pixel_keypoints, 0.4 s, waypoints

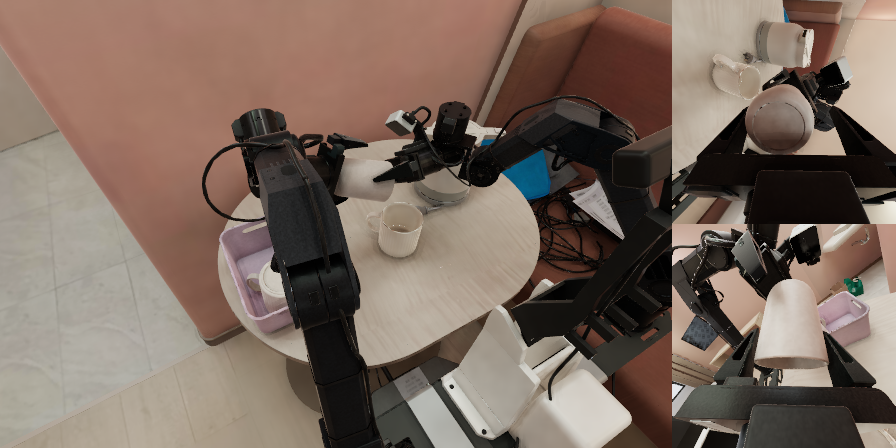R 66 -81 663, -88 35 -32, -36 -5 93, 75. L 31 -94 643, 73 -15 66, 27 -83 -49, 100. Camera 682, -1 -65 -76

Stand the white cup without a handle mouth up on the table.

R598409501551437540540445484 L442433440512379451487475457
